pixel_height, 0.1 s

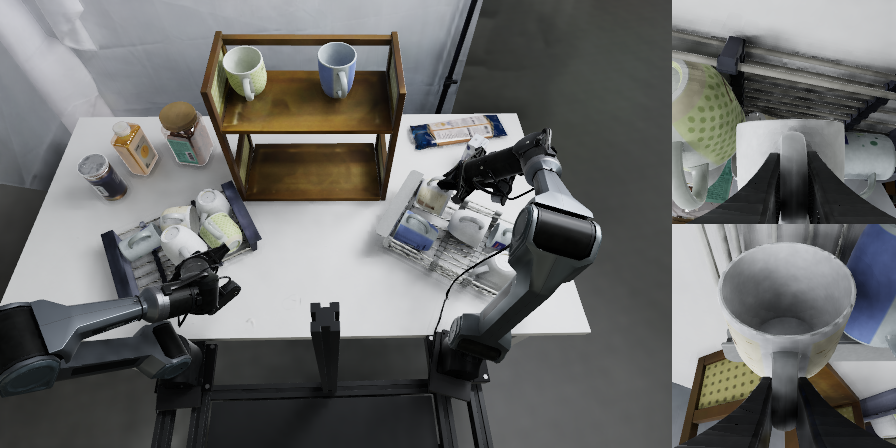R 265 746 536, -52 81 28, -49 -2 -87, 13. L -320 801 352, -40 71 58, -76 10 -64, 13. Camera 900, 0 87 49, 100 0 0

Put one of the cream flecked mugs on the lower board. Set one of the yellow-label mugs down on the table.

R452159232519498490487 L177257153500500484487
